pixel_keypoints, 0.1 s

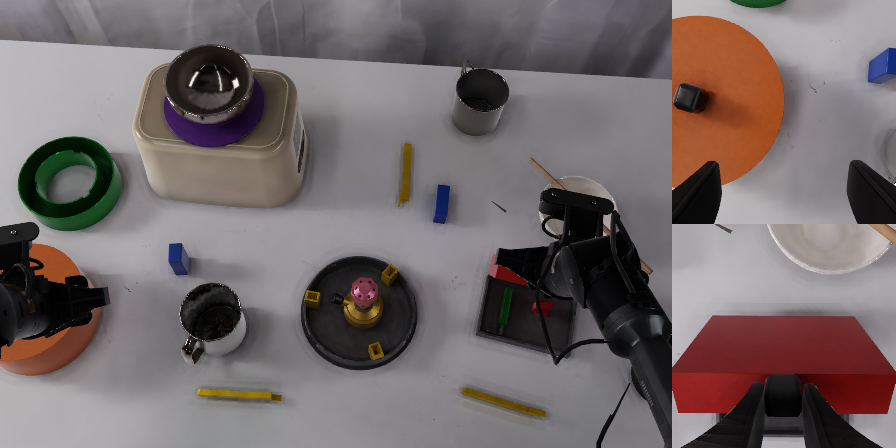R 280 66 918, 8 11 99, 97 24 -11, 20. L -337 94 837, -7 4 100, 99 -15 7, 67. Camera 981, 0 -44 -90

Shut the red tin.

R724623512690620510717630510 L179629500257608500179627500
